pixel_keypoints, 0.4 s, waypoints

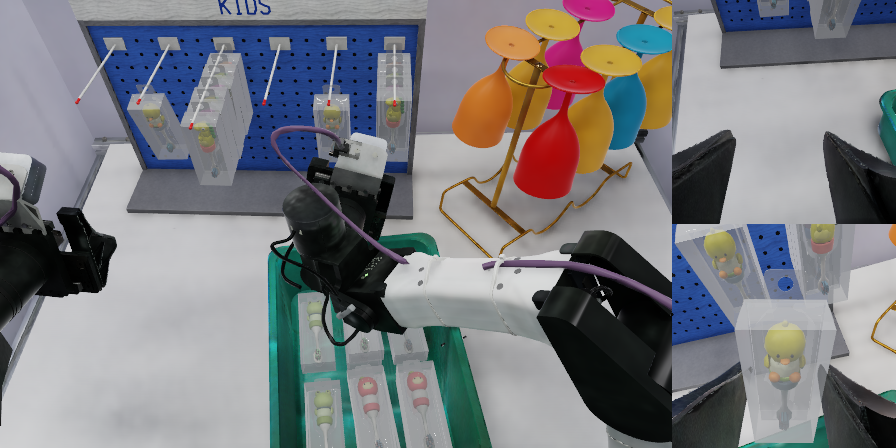R 21 -52 746, 21 -72 66, 97 25 -3, 48. L -299 16 629, 14 -57 81, 99 7 -13, 66. Camera 751, -4 -65 -76

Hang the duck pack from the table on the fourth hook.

R455522502452407482492416484 L182627500278525500214516500
